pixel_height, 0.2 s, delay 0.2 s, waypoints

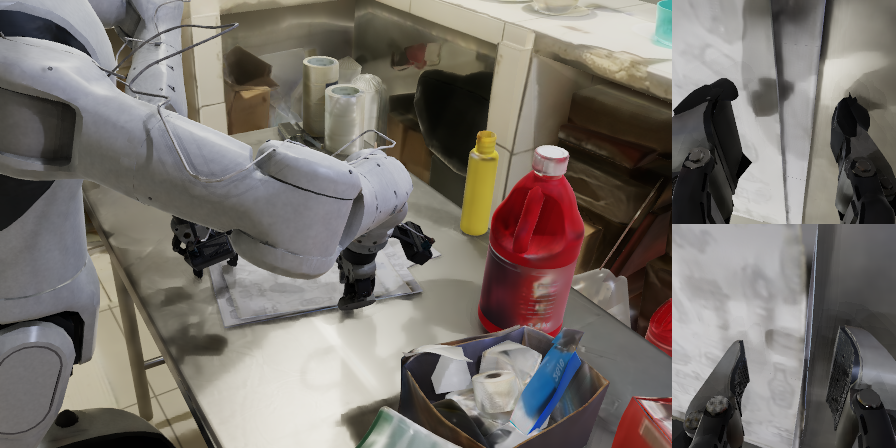R 35 680 902, -9 95 31, 28 32 -90, 49. L -200 681 984, 30 95 9, -91 31 -28, 51. Camera 703, 1 52 86, 100 -2 0

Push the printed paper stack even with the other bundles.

R348288023500500500501 L223262023500500500499
